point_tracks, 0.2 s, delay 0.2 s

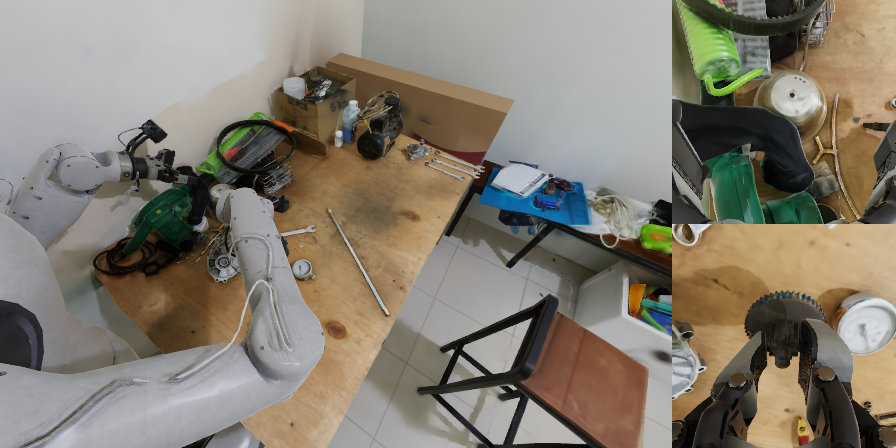R -177 74 811, 6 41 91, 96 22 -17, 23. L -443 -161 814, 57 -13 81, 73 54 -43, 121. Camera 770, 0 -61 -79
0: (264.0, 233.8, 0.702)
1: (269.6, 247.2, 0.815)
2: (283.1, 250.7, 0.808)
10: (140.7, 168.4, 0.717)
11: (199.2, 180.9, 0.784)
12: (175.9, 159.6, 0.845)

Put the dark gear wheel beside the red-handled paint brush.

0: (252.8, 253.8, 0.671)
1: (264.0, 266.1, 0.781)
2: (270.4, 267.8, 0.778)
